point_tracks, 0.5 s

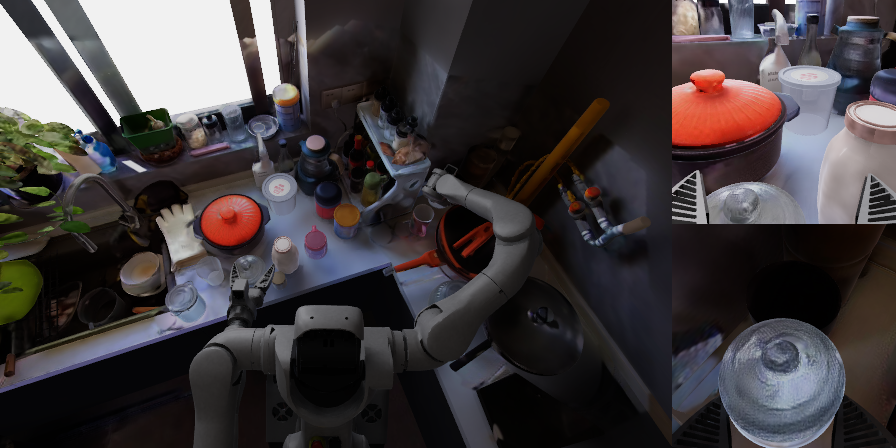R 405 -105 1425, 28 5 96, 82 50 -27, 82. L -278 145 1234, 0 -60 80, 100 1 0, 119. Camera 1301, 2 -50 -86
0: (438.8, 193.4, 1.310)
1: (427.4, 191.3, 1.438)
2: (450.7, 203.7, 1.411)
10: (247.4, 293.1, 1.138)
11: (274.9, 266.8, 1.234)
12: (234.0, 266.4, 1.233)

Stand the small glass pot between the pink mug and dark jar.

0: (434.4, 200.5, 1.359)
1: (424.5, 198.4, 1.487)
2: (445.4, 209.8, 1.462)
10: (247.4, 293.1, 1.138)
11: (274.8, 266.8, 1.234)
12: (234.0, 266.4, 1.233)
